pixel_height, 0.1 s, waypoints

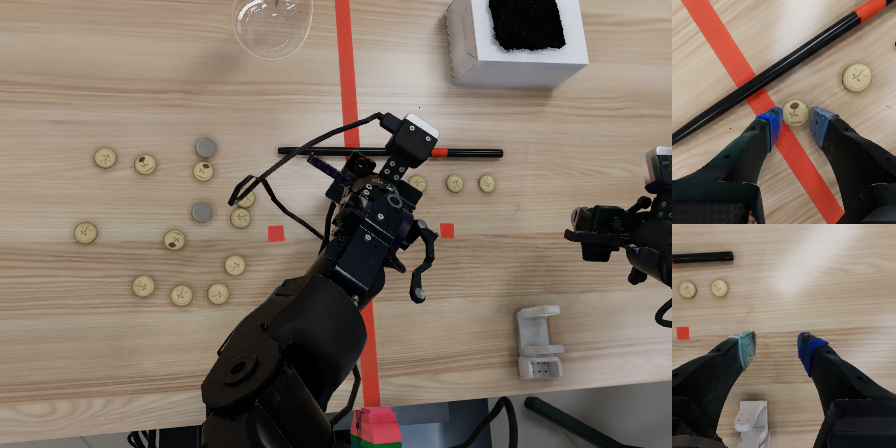R 453 610 166, 0 87 49, 100 0 0, 33. L 208 688 215, 26 84 48, 87 2 -49, 23. Camera 701, 22 95 22, 97 -23 0

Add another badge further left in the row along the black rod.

R593216091499499500499 L379182013500500498513
